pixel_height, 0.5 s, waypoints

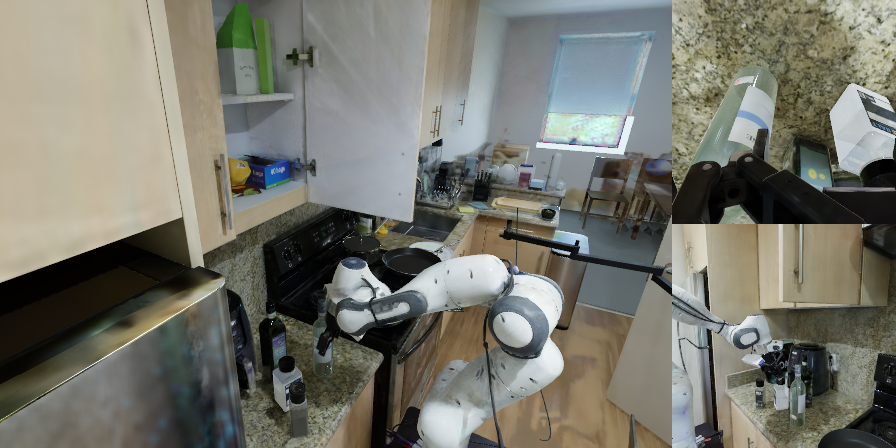R -24 807 949, -20 97 15, -47 4 -88, 88. Camera 1021, 0 37 93, 100 0 0

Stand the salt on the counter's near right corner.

R289352208493505498500
